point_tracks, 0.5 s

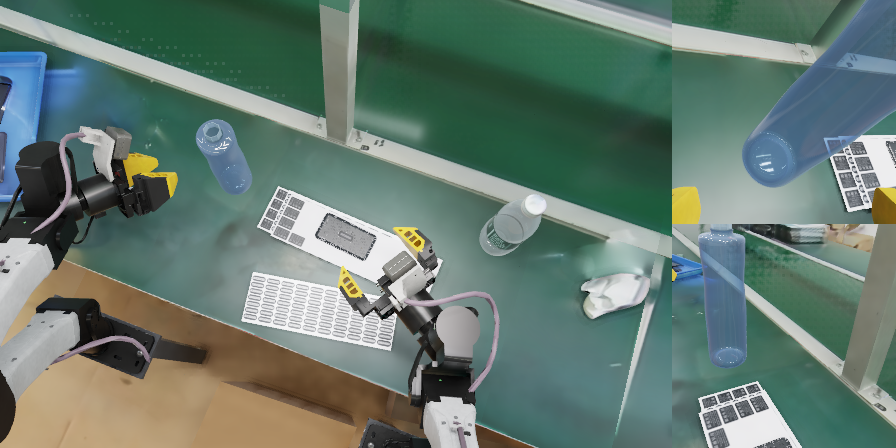R 56 45 864, -59 -75 30, 80 -60 7, 93. L -294 -89 950, 75 -39 54, 66 41 -62, 66. Camera 1031, 0 -27 -96
0: (423.1, 316.8, 0.828)
1: (343.2, 276.2, 0.860)
2: (402.4, 231.4, 0.868)
10: (89.5, 196.7, 0.886)
11: (172.4, 180.2, 0.924)
12: (148.2, 162.0, 0.977)

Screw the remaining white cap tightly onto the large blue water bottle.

0: (348.6, 264.0, 0.848)
1: (270.9, 229.5, 0.876)
2: (328.6, 185.3, 0.894)
10: (79.6, 185.7, 0.873)
11: (152.2, 164.4, 0.959)
12: (118.3, 180.4, 0.998)
